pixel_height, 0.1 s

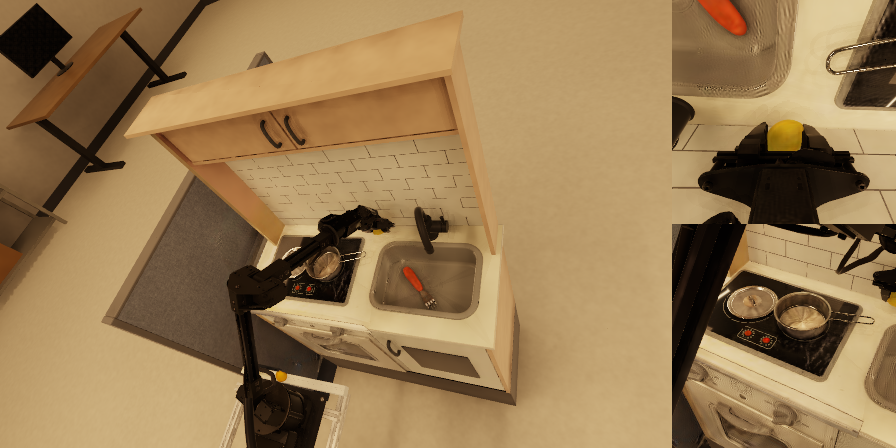R -227 740 551, 11 89 44, -97 -1 24, 34. Camera 844, -35 73 59, 90 43 0

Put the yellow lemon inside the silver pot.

R376219139502500497490
